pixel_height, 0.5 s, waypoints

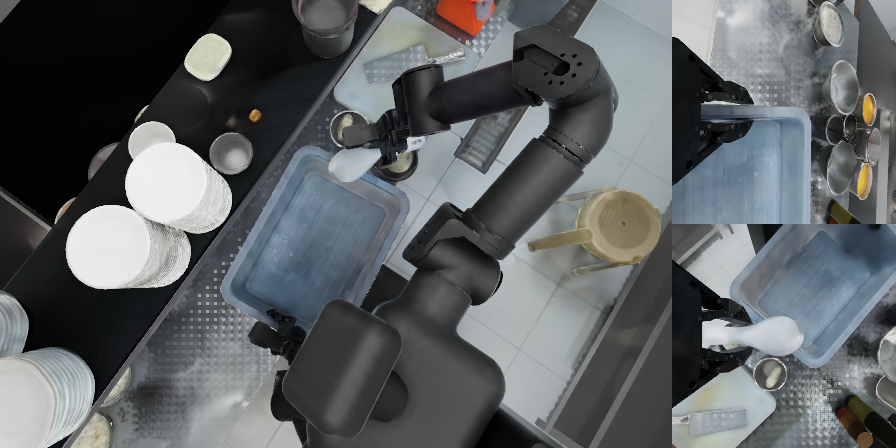R 111 1035 335, -15 99 0, -21 -3 98, 45. L -191 1142 -113, -51 81 28, 48 0 87, 30. Camera 1260, 0 99 14, 100 0 0

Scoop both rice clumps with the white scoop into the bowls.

R348196177495496524455 L268320117500500500470
